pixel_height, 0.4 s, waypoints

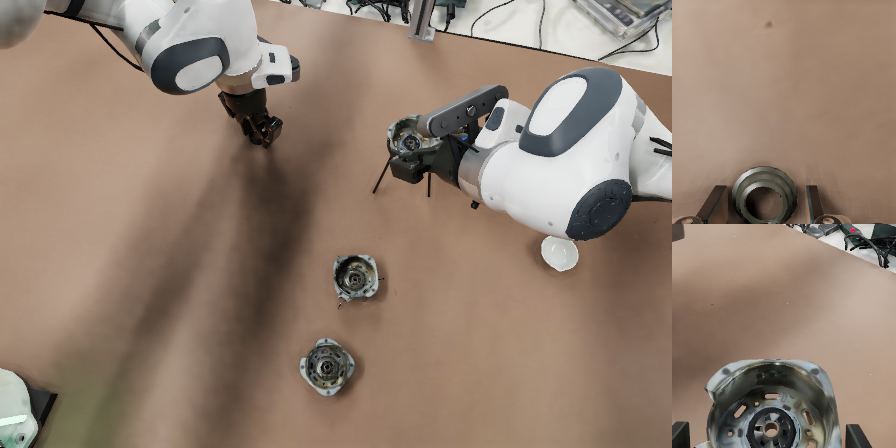R 136 611 407, -35 66 67, 88 -1 47, 87. L -160 746 516, 0 100 0, 81 0 -59, 49. Camera 757, 0 92 39, 100 0 0

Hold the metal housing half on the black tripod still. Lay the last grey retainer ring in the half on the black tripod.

R416143146500500500501 L257134015500500500499
